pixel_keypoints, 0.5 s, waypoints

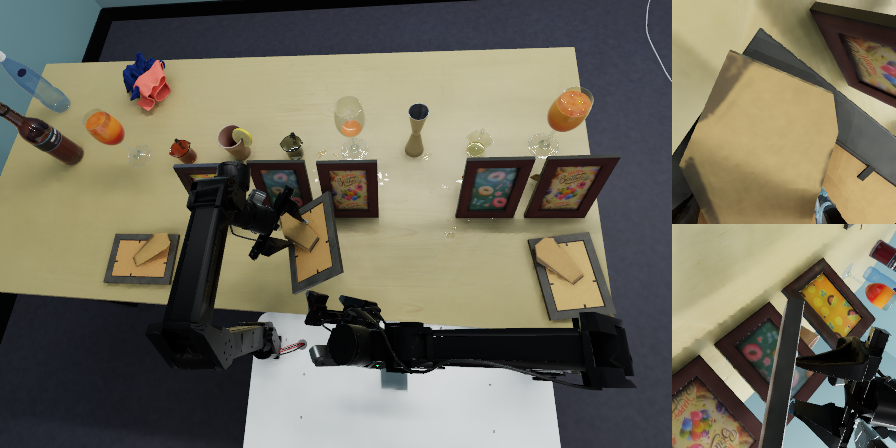R -19 146 768, -54 -35 77, -74 -23 -63, 85. L -87 18 846, 62 25 74, 50 -86 -13, 55. Camera 943, -13 -33 -93

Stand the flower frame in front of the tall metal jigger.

R516632521502589519462577511 L420490496466499497460519492
